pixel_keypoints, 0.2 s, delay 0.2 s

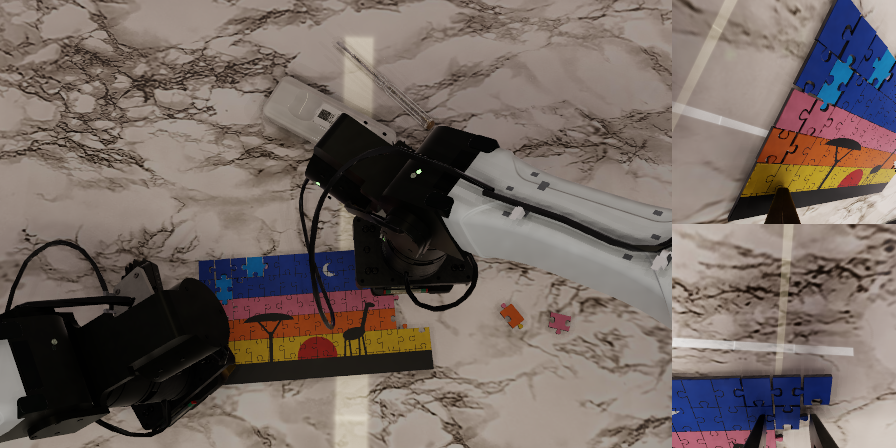R 63 49 874, -4 31 95, 100 -3 6, 26. L -104 129 844, 42 10 90, 73 -63 -27, 0. Camera 859, 2 -32 -95

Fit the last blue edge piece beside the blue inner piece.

R580508482534568484594564485 L307715505391702506375721505
